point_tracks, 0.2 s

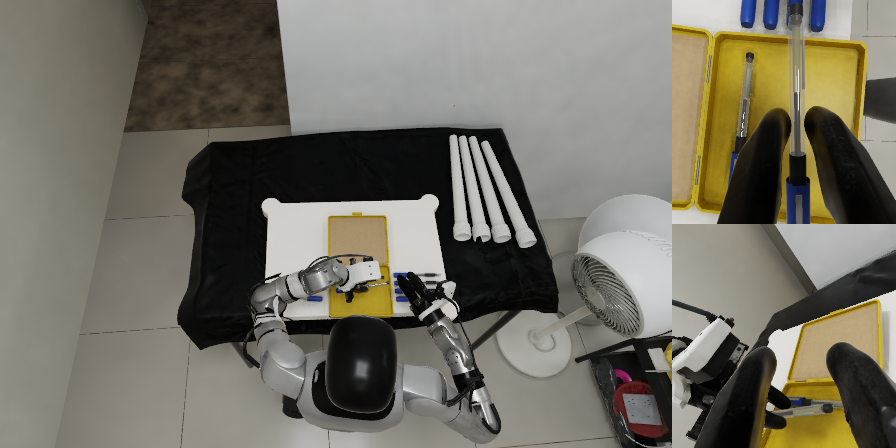R 174 133 1015, -50 -76 41, 69 -6 72, 28. L 76 165 1087, 53 32 79, 13 89 -44, 7. Camera 1155, 2 -48 -88
0: (434.9, 319.0, 0.965)
1: (400.6, 279.0, 0.998)
2: (411.4, 276.1, 1.032)
10: (341.1, 276.2, 0.993)
11: (365.5, 290.8, 1.081)
12: (363.8, 281.1, 1.093)

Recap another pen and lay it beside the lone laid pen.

0: (422.3, 317.9, 0.978)
1: (389.0, 278.2, 1.009)
2: (399.1, 276.4, 1.047)
10: (333.1, 265.5, 0.978)
11: (367.4, 270.1, 1.058)
12: (364.6, 263.3, 1.067)
